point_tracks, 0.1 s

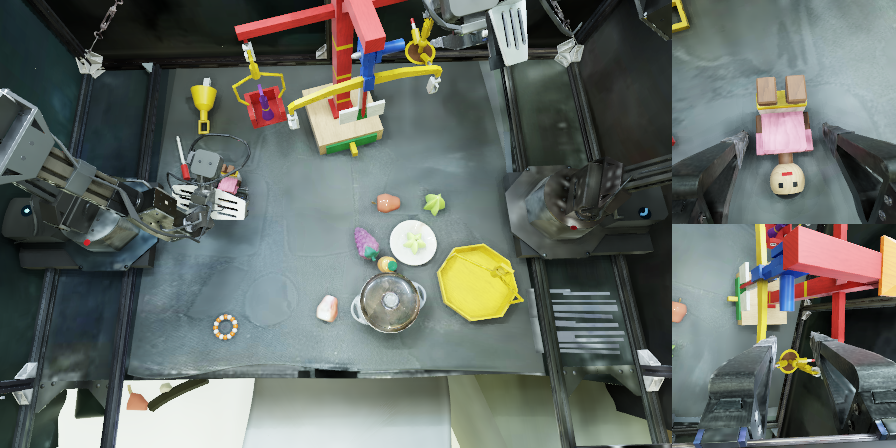R 129 -257 513, -56 -4 83, -28 -93 -23, 27. L -238 -80 877, 16 -43 89, 97 22 -7, 63. Camera 828, 0 -29 -96
0: (522.9, -15.9, 0.414)
1: (439.0, 45.8, 0.518)
2: (431.0, 7.7, 0.507)
10: (205.0, 209.6, 0.770)
11: (247.4, 192.2, 0.874)
12: (212.0, 184.3, 0.880)

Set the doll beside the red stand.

0: (523.0, -15.8, 0.414)
1: (439.2, 46.0, 0.518)
2: (431.1, 7.7, 0.507)
10: (204.0, 208.5, 0.770)
11: (245.4, 191.0, 0.875)
12: (211.5, 183.8, 0.880)
